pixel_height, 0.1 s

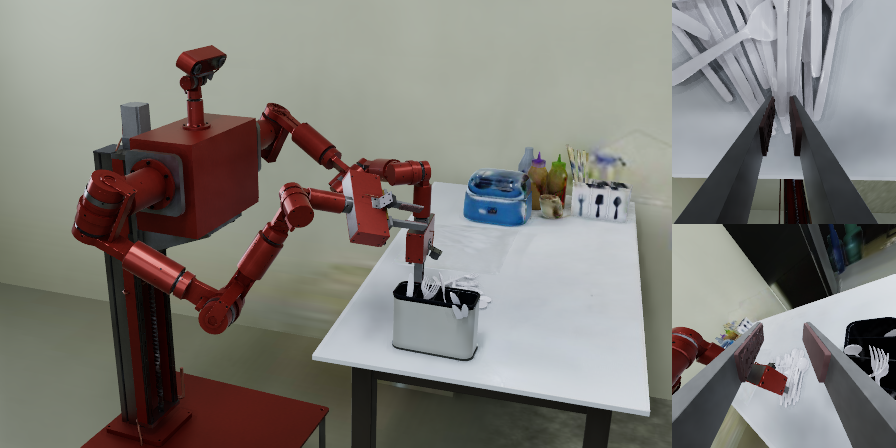R 182 588 1651, 91 28 31, 10 58 -81, 40. L 209 837 1836, 0 100 0, -27 0 -96, 14. Base. Camera 870, 0 34 94, 100 0 0

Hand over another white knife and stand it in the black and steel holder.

R419218282500500500499 L418288028500501500498 B500500500
